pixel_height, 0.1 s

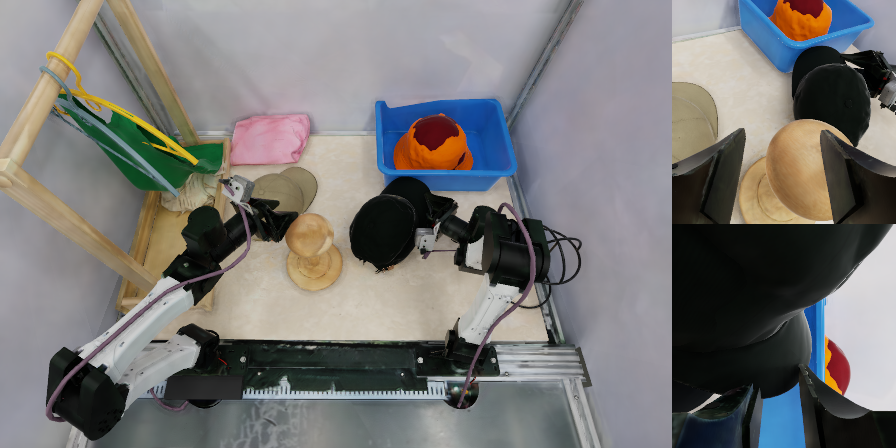R 235 882 577, -73 14 67, 1 -97 22, 27. L -141 717 457, 66 8 75, 74 -25 -62, 59. Camera 983, -2 87 50, 100 2 0

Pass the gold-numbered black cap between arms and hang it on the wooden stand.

R423193133514497509473 L282208266500500500501
